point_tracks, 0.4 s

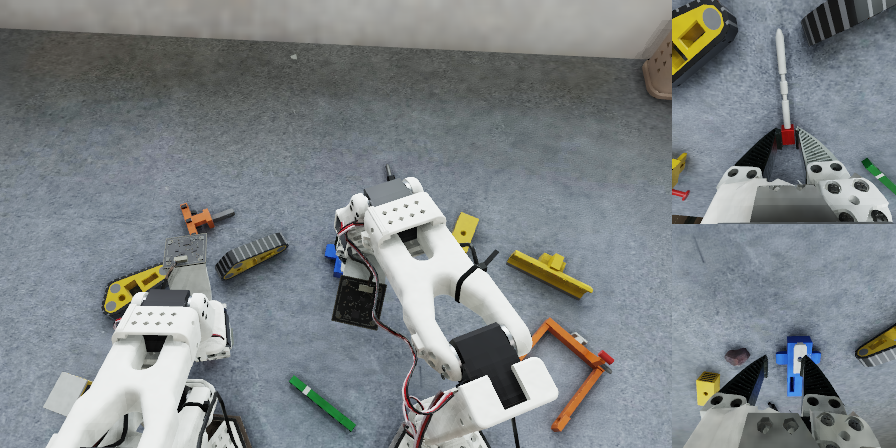R 24 34 537, -5 35 94, -97 -24 4, 23. L -122 129 531, -2 43 90, 99 -14 9, 11. Camera 553, 3 -41 -91
0: (372.0, 214.5, 0.425)
1: (378.8, 261.8, 0.536)
2: (338.8, 251.8, 0.538)
10: (190.8, 318.6, 0.423)
11: (232.9, 346.3, 0.533)
12: (202.4, 351.2, 0.530)

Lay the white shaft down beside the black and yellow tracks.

0: (352.7, 203.4, 0.429)
1: (365.2, 256.9, 0.539)
2: (326.0, 249.0, 0.541)
10: (191.4, 316.4, 0.424)
11: (227.7, 345.3, 0.534)
12: (208.3, 348.4, 0.532)
